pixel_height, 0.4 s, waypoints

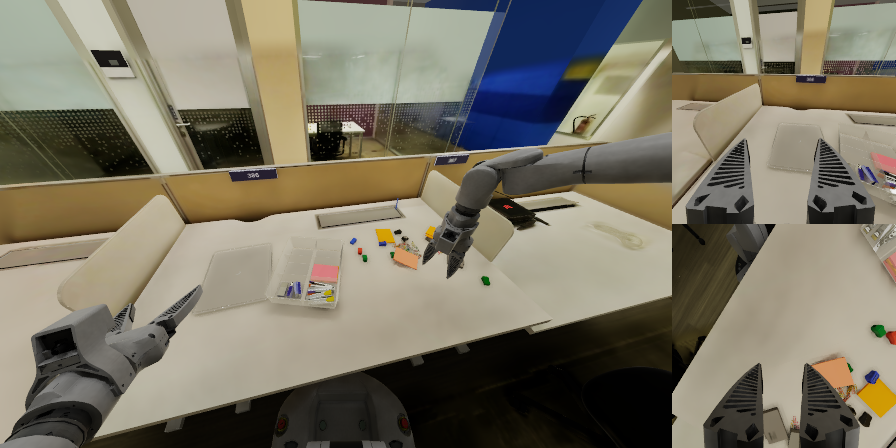R 352 528 421, 0 100 0, -72 0 70, 74. L -385 397 228, -33 39 86, 93 0 36, 119. Base. Camera 631, 0 62 78, 100 0 0

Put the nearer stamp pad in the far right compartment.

R485272100500460500502 L166299234500500500499
